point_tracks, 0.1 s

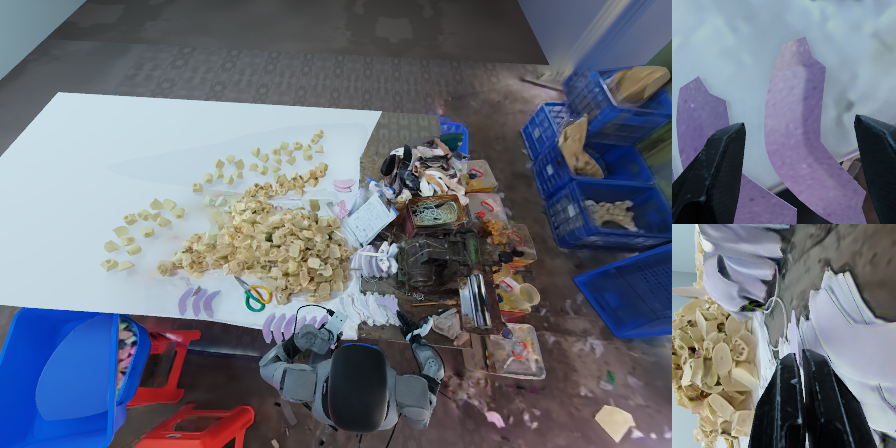R 244 344 1013, -34 -59 73, 31 66 68, 1. L -6 403 1007, 24 13 96, 80 53 -27, 49. Camera 1109, 0 -46 -89
0: (416.4, 340.9, 0.925)
1: (398.5, 311.4, 1.006)
2: (399.3, 313.7, 1.020)
10: (325.8, 337.5, 0.892)
11: (341.7, 334.2, 0.998)
12: (327.5, 322.8, 1.017)

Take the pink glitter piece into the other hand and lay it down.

0: (416.0, 341.0, 0.928)
1: (397.6, 311.7, 1.008)
2: (398.0, 314.0, 1.021)
10: (325.8, 337.5, 0.892)
11: (341.7, 334.2, 0.998)
12: (327.4, 322.7, 1.017)
